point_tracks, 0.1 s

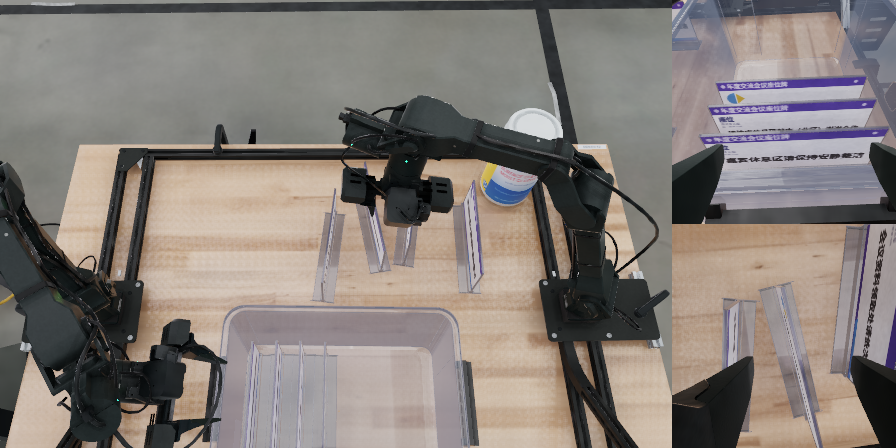R 94 -21 955, -12 53 84, -99 -10 -7, 51. L -182 253 811, 86 23 46, -3 91 -41, 79. Camera 1037, 0 -44 -90
0: (403.3, 171.0, 0.855)
1: (407.6, 214.3, 0.958)
2: (368.7, 210.1, 0.953)
10: (134.9, 382.5, 0.756)
11: (212.1, 424.9, 0.791)
12: (219.9, 357.2, 0.832)

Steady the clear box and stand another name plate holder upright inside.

0: (396.9, 167.1, 0.867)
1: (403.7, 207.6, 0.973)
2: (365.7, 205.9, 0.967)
10: (135.1, 384.4, 0.759)
11: (212.8, 425.5, 0.794)
12: (219.2, 357.8, 0.836)
